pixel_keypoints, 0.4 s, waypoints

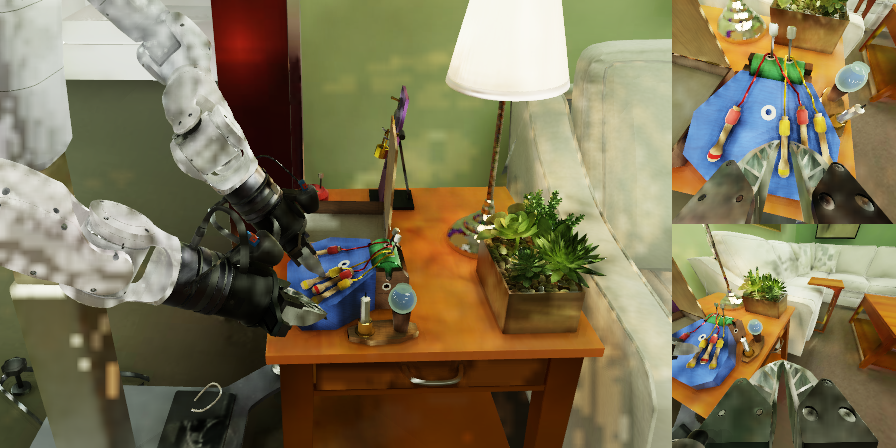R -29 126 866, 78 30 55, 39 45 -80, 7. L -32 78 1111, 56 68 47, 23 41 -88, 13. Camera 681, 0 -87 -49

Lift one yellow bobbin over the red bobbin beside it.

R402607500 L443504507486579510484569502
